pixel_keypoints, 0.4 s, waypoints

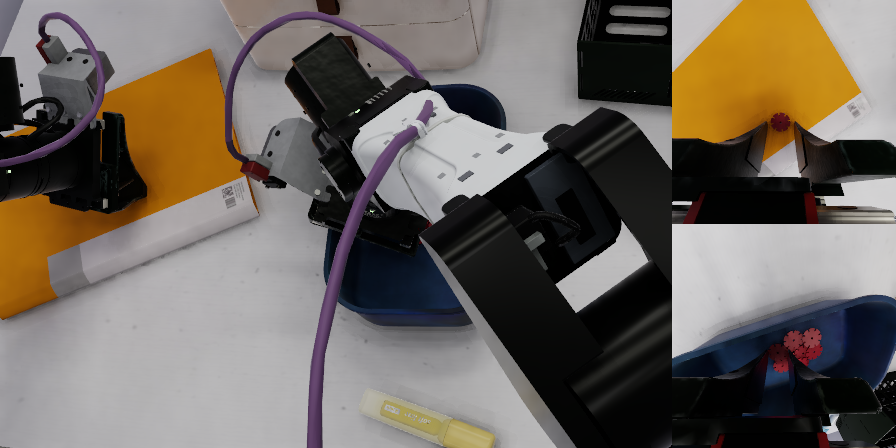R 64 0 764, -5 21 98, 32 -92 22, 30. L -234 -47 866, 44 -19 88, 89 20 -40, 41. Camera 689, -27 -45 -85

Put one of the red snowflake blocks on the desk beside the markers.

R583447487558524490571464488 L192445471302430473255414477
